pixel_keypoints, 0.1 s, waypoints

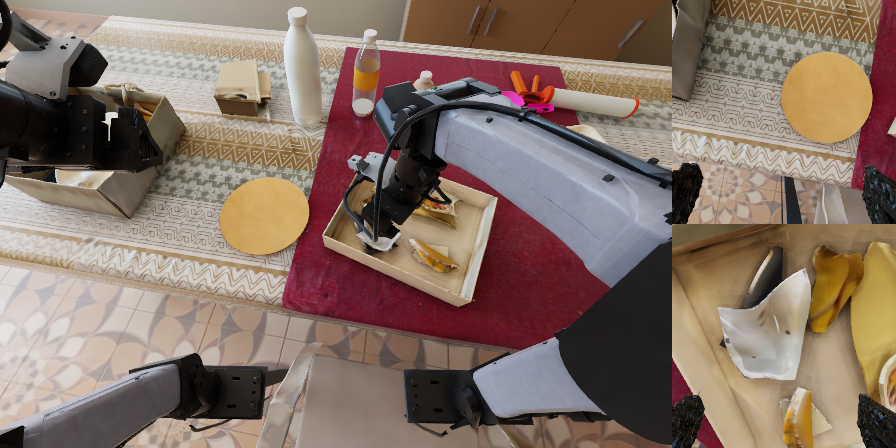R 110 -17 516, -3 42 91, 67 -67 33, 94. L -274 -86 338, 2 1 100, 100 1 -2, 94. Camera 556, 0 -46 -89

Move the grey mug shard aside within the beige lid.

R563433525535519515565458519
